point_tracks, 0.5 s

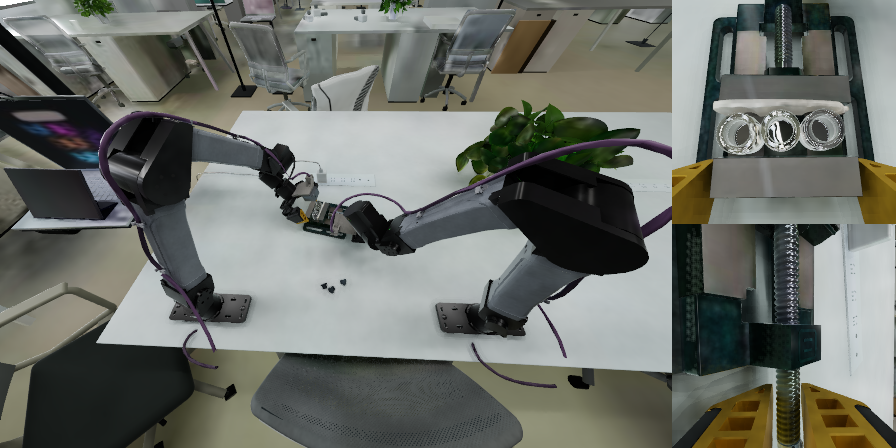R 69 -16 636, -19 -29 94, 15 -95 -26, 13. L -91 -50 655, 63 56 54, -25 81 -53, 80. Camera 554, -2 -55 -83
0: (369.1, 230.8, 0.523)
1: (355.7, 224.1, 0.640)
2: (357.4, 214.7, 0.631)
10: (282.9, 186.9, 0.590)
11: (305.1, 221.1, 0.628)
12: (314.5, 199.1, 0.681)

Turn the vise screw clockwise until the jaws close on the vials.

0: (373.4, 213.8, 0.519)
1: (356.2, 223.7, 0.631)
2: (357.4, 218.1, 0.635)
10: (283.0, 186.8, 0.590)
11: (305.6, 219.9, 0.631)
12: (314.1, 200.1, 0.679)
